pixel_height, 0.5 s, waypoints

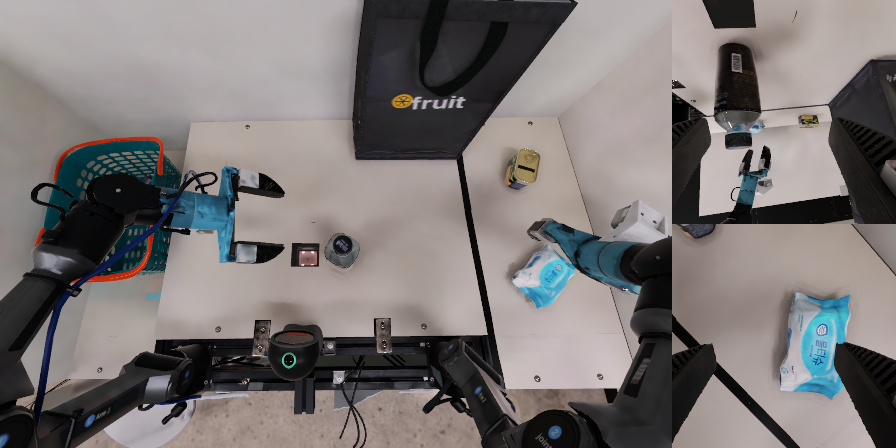R 449 526 106, 25 92 29, 76 -1 -65, 93. L -116 490 161, 73 67 13, -5 -14 99, 93. Camera 812, 0 95 30, 100 0 0

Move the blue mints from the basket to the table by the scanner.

R485217321519437491501 L185202295519489561501
